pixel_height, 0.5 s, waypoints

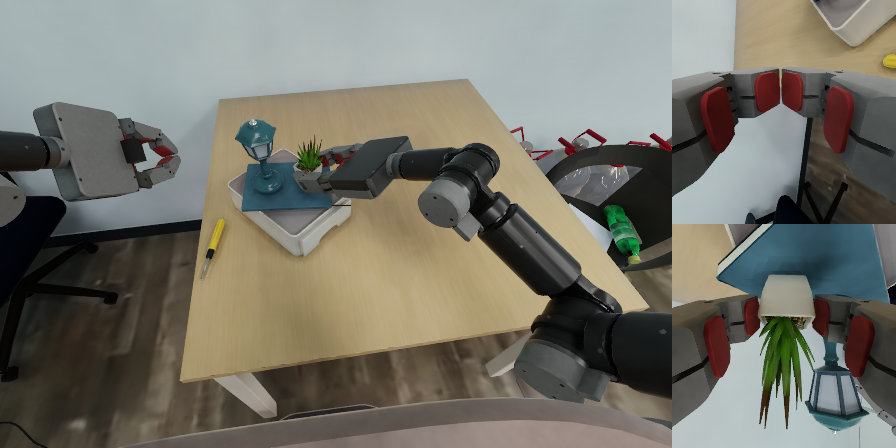R -65 527 583, -64 53 56, -63 5 -77, 55. L -373 478 571, 16 65 75, 18 72 -67, 6. Base. Head -7 51. Camera 672, 0 79 62, 100 0 0

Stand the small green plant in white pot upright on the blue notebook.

R310172137499500500503 L173157194500500500499 B500500500 E500500
